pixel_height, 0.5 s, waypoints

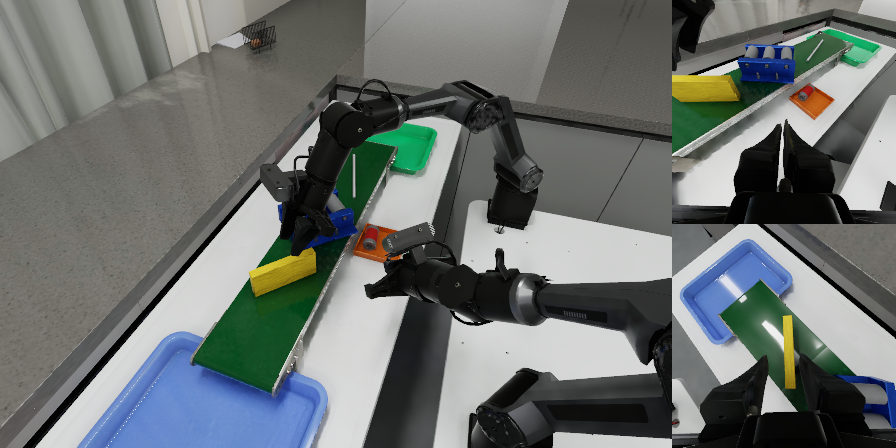R -78 506 516, -42 86 -30, -47 8 88, 39. L 97 545 487, -35 56 75, 91 1 42, 0. Camera 683, 0 67 74, 100 0 0

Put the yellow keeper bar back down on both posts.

R282243173502498512501 L391267139
